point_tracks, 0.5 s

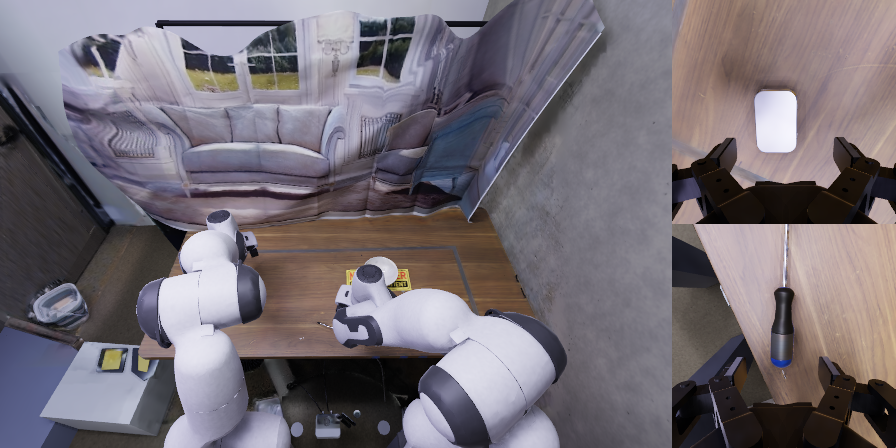R 87 348 1079, 0 67 74, 34 -70 63, 65. L -361 189 1215, -2 65 76, 44 69 -58, 85. Camera 1153, 0 -67 -74
0: (364.1, 310.2, 0.989)
1: (358.0, 338.3, 1.052)
2: (365.3, 315.6, 1.105)
10: (234.2, 255.5, 1.124)
11: (245.2, 284.4, 1.185)
12: (237.8, 263.1, 1.246)

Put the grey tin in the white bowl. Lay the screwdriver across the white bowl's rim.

0: (364.1, 310.2, 0.989)
1: (358.0, 338.3, 1.052)
2: (365.4, 315.6, 1.106)
10: (232.7, 255.3, 1.129)
11: (244.0, 284.7, 1.187)
12: (236.3, 264.0, 1.249)
